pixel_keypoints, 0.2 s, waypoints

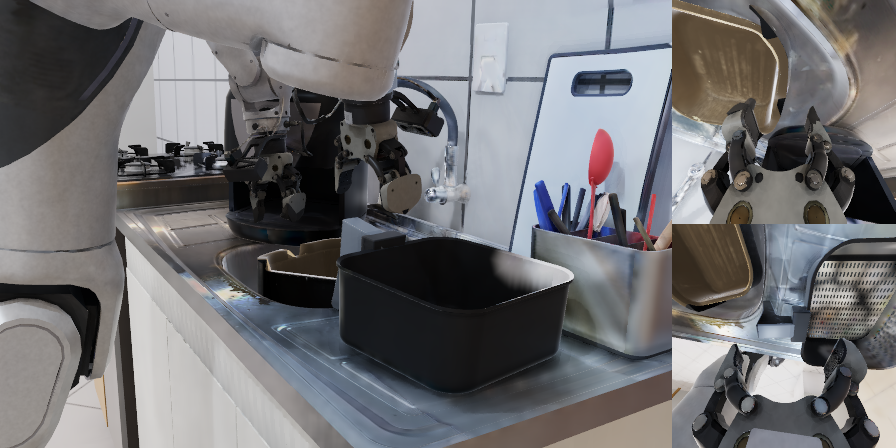R 48 -26 851, 7 93 36, 62 24 -74, 117. L -109 -13 1165, 8 99 12, -89 2 46, 63. Camera 320, 0 -98 -22

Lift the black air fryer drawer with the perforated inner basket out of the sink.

R529338505502457501567490505 L436401496424500499460502499
